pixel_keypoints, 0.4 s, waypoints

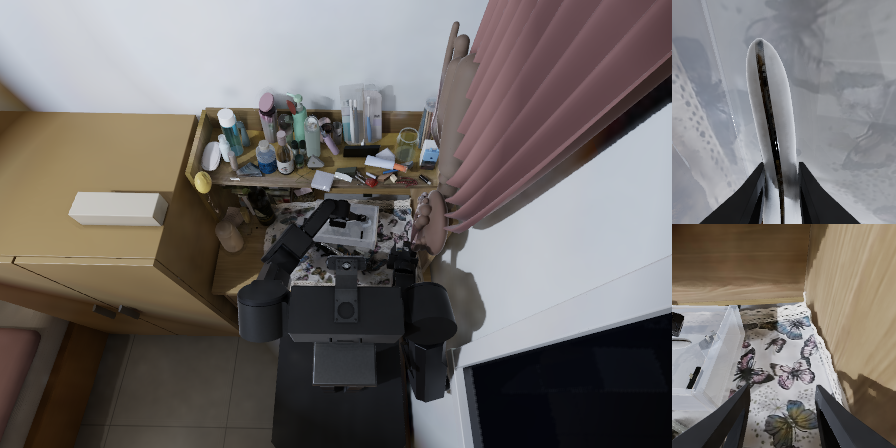R 241 81 1269, 11 -66 75, 99 11 -5, 45. L 3 -24 1446, -11 15 98, -15 98 -17, 23. Camera 1303, 1 -46 -89

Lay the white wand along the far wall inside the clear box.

R566569500554531500575534500 L503481504499494504499483503
